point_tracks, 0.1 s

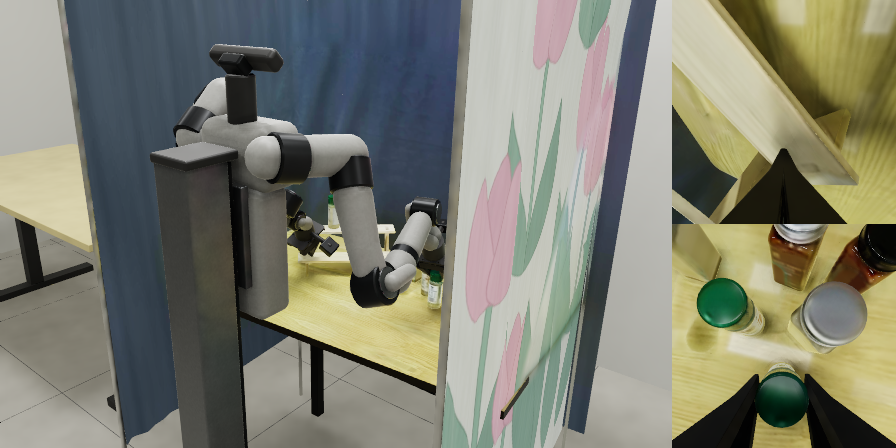R 262 128 1610, 21 65 73, 91 15 -39, 33. L -76 86 1828, 12 64 75, -61 65 -46, 0. Camera 768, 0 -94 -34
0: (432.7, 244.7, 1.522)
1: (427.1, 271.6, 1.621)
2: (447.1, 275.3, 1.600)
10: (303.5, 226.9, 1.738)
11: (308.0, 255.4, 1.824)
12: (312.3, 250.8, 1.833)

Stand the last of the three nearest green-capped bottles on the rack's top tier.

0: (432.1, 224.8, 1.499)
1: (431.9, 253.7, 1.593)
2: (439.6, 254.8, 1.586)
10: (302.8, 228.3, 1.737)
11: (307.2, 257.4, 1.821)
12: (311.5, 252.9, 1.831)
